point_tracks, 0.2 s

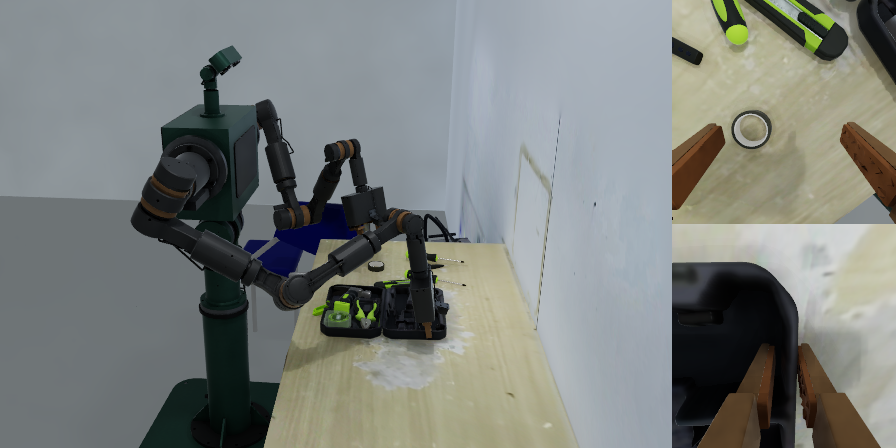R 225 260 1671, 17 93 32, -12 34 -93, 11. L 106 48 2025, 20 97 13, -71 24 -67, 67. Camera 848, 0 -94 -34
0: (422.0, 286.5, 1.633)
1: (428.4, 327.8, 1.686)
2: (428.5, 334.0, 1.657)
10: (364.0, 200.7, 2.009)
11: (361.8, 244.1, 1.996)
12: (381.6, 236.7, 2.054)

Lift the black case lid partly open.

0: (422.1, 286.5, 1.632)
1: (428.5, 328.9, 1.681)
2: (428.6, 333.0, 1.662)
10: (365.0, 204.2, 2.047)
11: (365.9, 247.1, 2.032)
12: (382.6, 238.2, 2.099)
